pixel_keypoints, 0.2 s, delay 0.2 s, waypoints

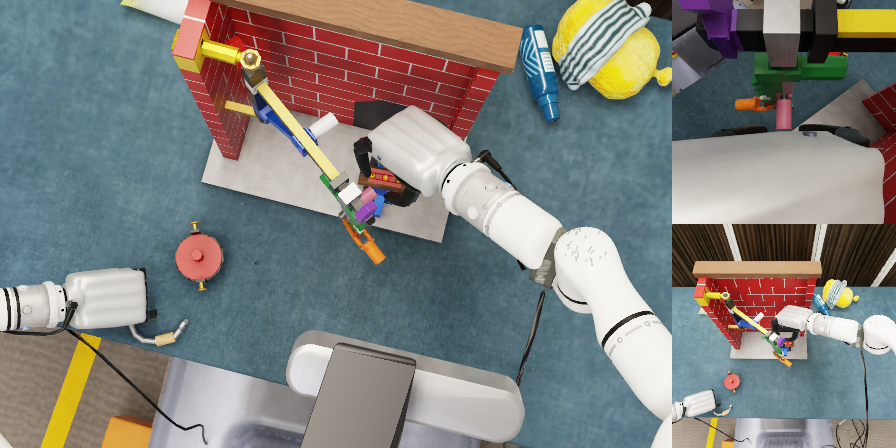R 51 -50 1107, -38 45 80, -63 -76 13, 29, tips -13 75 129, -11 126 134, -17 90 80, -35 89 75, -54 94 72. L -310 134 1351, 3 40 91, 99 -11 1, 14, tips 20 76 128, 23 115 133, 24 86 78, 40 87 71, 58 93 65. Camera 1360, 0 -18 -98

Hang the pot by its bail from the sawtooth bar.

R585363500555465500527416500t500501500i500499500m500500500l500500500 L271589485299630486286632486r500500500
